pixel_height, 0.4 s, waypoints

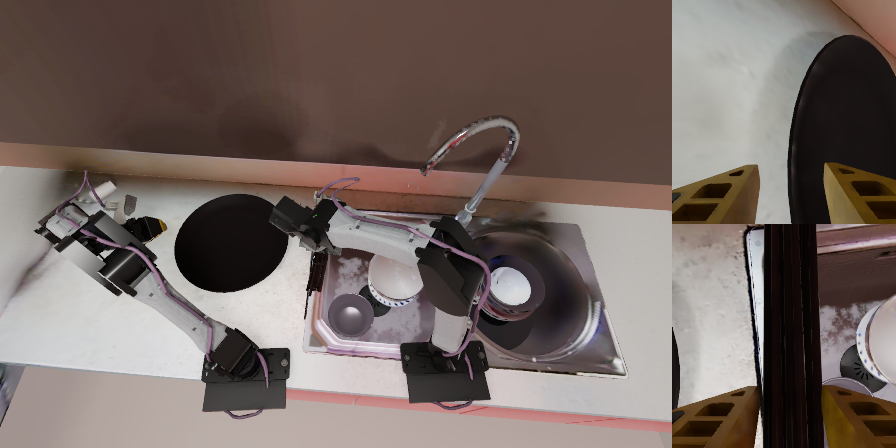R -23 770 434, 7 87 49, 99 2 -17, 32. L -464 818 484, 57 61 55, 73 -69 0, 32. Camera 1095, 1 85 53, 100 -1 0

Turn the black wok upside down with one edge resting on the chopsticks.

R295231297503484497468 L163231272501500492501
